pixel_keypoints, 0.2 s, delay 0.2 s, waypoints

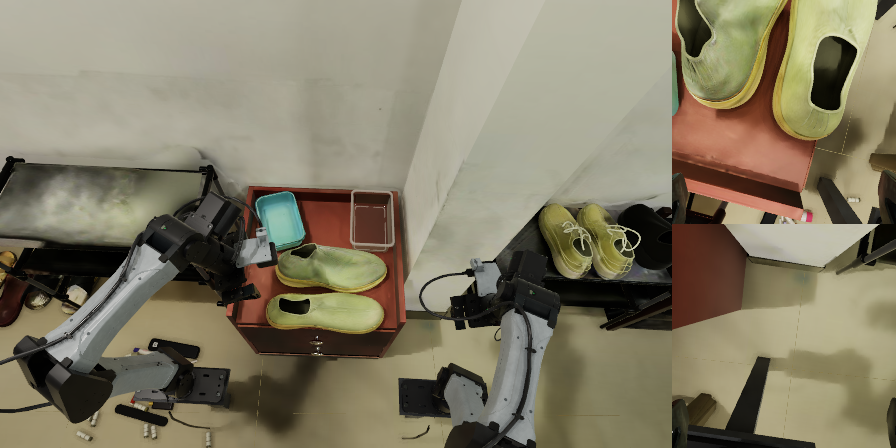R 311 194 839, -5 27 96, 99 -9 8, 97. L -181 108 811, 38 38 84, 25 83 -49, 96. Camera 1345, 2 -50 -86

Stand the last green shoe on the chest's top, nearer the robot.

done
